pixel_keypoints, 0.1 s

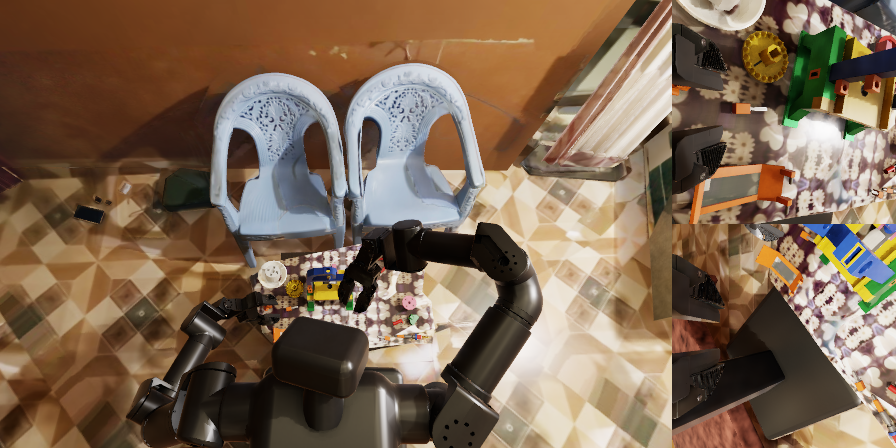R 46 243 1070, -24 81 53, 82 47 -34, 27. L -226 324 1348, 63 18 75, 24 88 -41, 37. Camera 1405, -1 -43 -90

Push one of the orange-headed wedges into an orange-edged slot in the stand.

R526577500508613501523628499 L419627509446640506442615510
